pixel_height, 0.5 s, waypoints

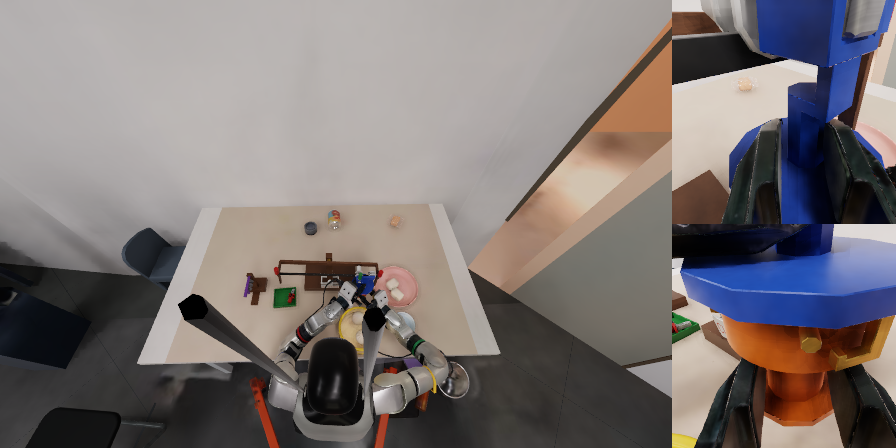R 102 960 429, -65 8 75, 76 4 65, 32. L 102 887 433, 68 2 73, 73 2 -68, 20. Camera 1077, 0 78 63, 100 0 0

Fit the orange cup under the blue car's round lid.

R362290117502467500468 L362283171496499504480
